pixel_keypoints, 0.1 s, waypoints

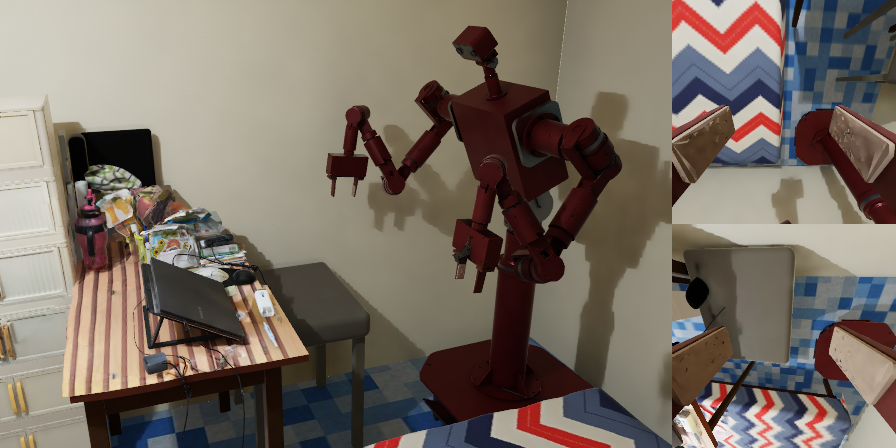R 27 -114 2331, -13 94 32, 92 -1 39, 74. L 335 143 1612, -11 94 32, -37 -34 86, 74. Base. Camera 841, 0 -94 -34

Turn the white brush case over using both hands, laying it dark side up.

R512406500496453500519454500 L641519500622573500642597500 B509504500
